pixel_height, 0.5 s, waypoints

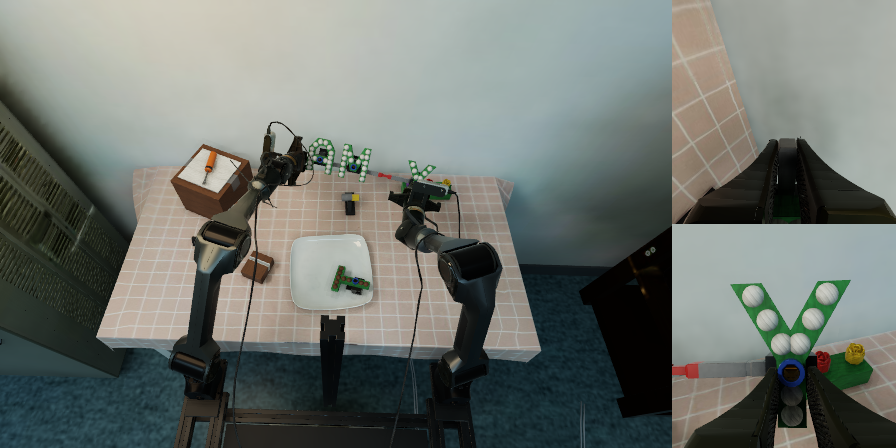R 250 866 689, 22 30 93, 97 5 -24, 20. L -86 868 804, 24 61 75, 17 -79 59, 12. Camera 1019, 2 84 54, 100 -2 0

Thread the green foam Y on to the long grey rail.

R422190152500500501498 L303158151500502501488
